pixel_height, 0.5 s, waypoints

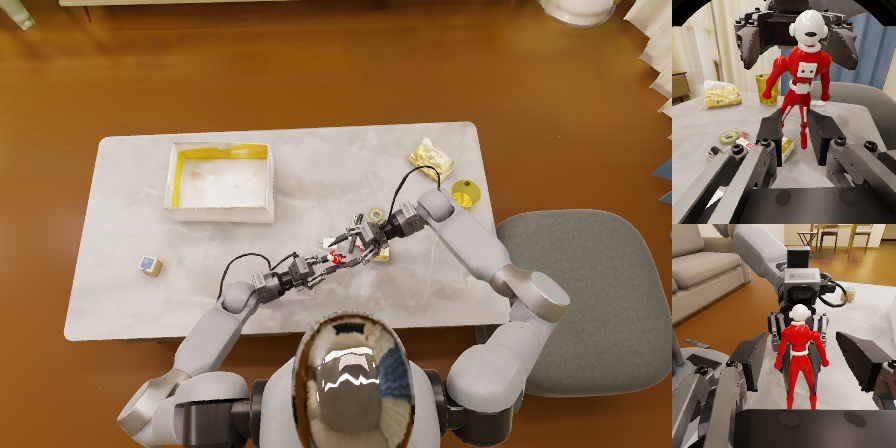R -4 1193 394, -89 26 -38, -39 0 92, 65. L 8 1241 400, 93 0 37, 37 -3 -93, 24. Camera 1398, 0 93 38, 100 0 0

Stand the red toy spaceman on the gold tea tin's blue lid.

R344253210500501500534 L338260157500498500493
